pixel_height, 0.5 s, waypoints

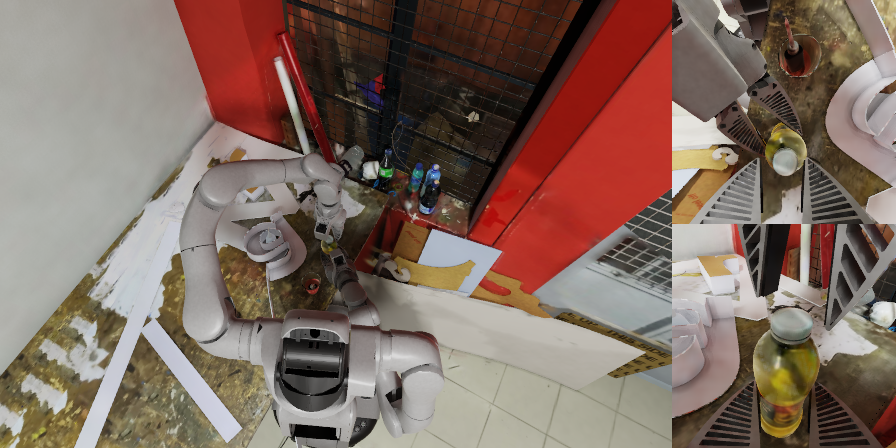R -12 1388 633, -25 57 78, 93 -8 36, 53. L -14 1277 639, 0 100 0, -96 0 29, 42. Camera 1529, 1 88 47, 100 -1 0

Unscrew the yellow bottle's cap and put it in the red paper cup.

R331251141500500500493 L329238232501500501497
